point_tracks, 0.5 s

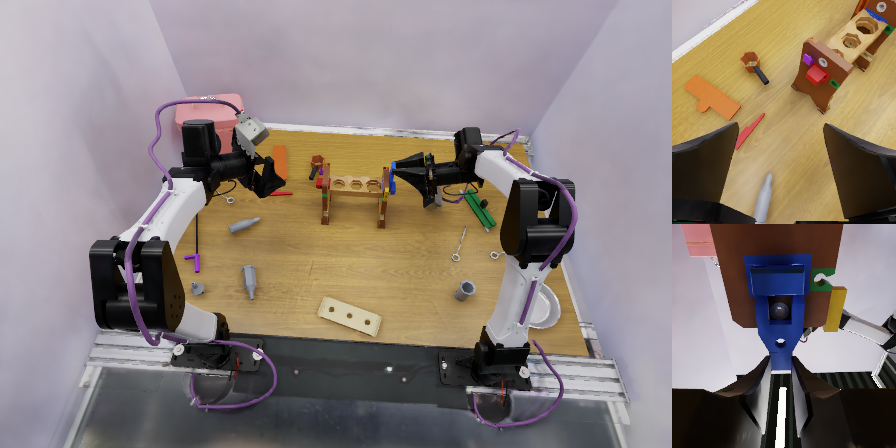R 153 -134 865, -96 9 26, -7 83 -55, 22. L -158 -131 846, 70 -28 65, 64 65 -41, 87. Camera 843, 2 -54 -84
0: (448.2, 163.7, 0.834)
1: (397.4, 163.9, 0.877)
2: (397.8, 176.4, 0.854)
10: (225.8, 179.8, 0.768)
11: (283.7, 183.0, 0.824)
12: (258.8, 157.2, 0.868)

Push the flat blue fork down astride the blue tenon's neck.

0: (446.7, 165.7, 0.842)
1: (396.5, 169.0, 0.878)
2: (396.7, 175.0, 0.867)
10: (225.8, 180.0, 0.768)
11: (283.7, 183.1, 0.824)
12: (258.8, 157.3, 0.868)
